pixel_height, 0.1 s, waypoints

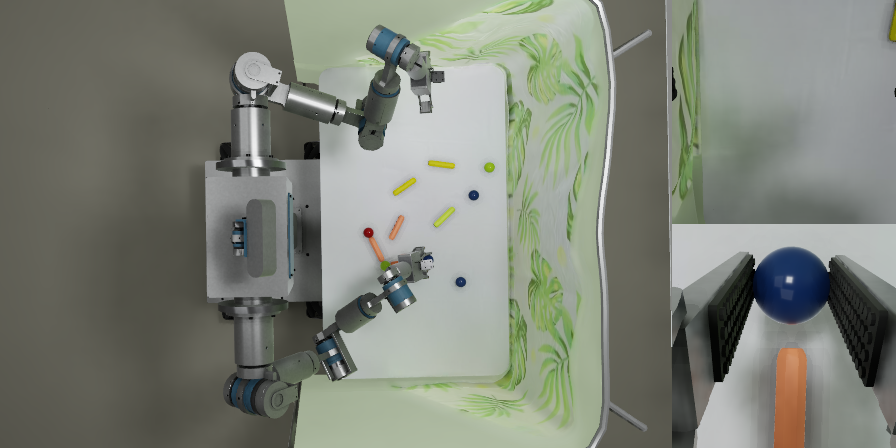R 334 1924 -112, 45 89 6, 13 0 -99, 33. L 289 1658 363, 28 96 2, 4 2 -100, 92. Camera 1991, 2 100 0, 100 -2 0

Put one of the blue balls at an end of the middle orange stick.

R428260058500500500489 L429089334500500500500
